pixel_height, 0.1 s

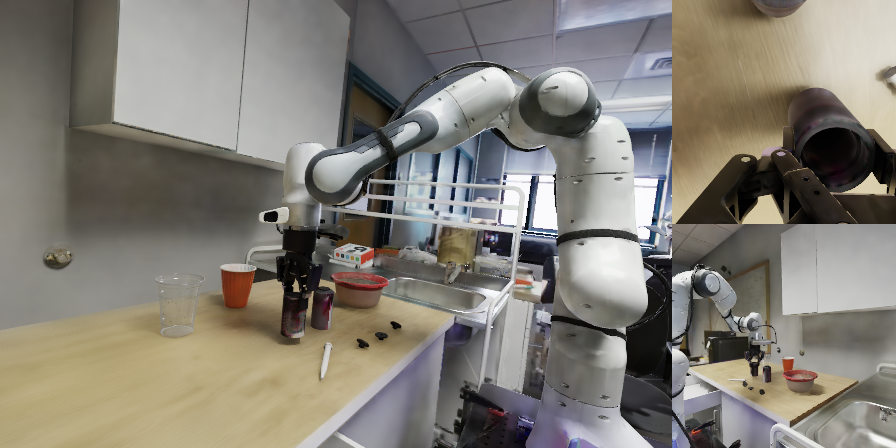R -69 224 710, 2 100 -3, 68 -4 -74, 55. Camera 464, 1 6 100, 100 -9 0

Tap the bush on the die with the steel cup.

R296310220504502502460
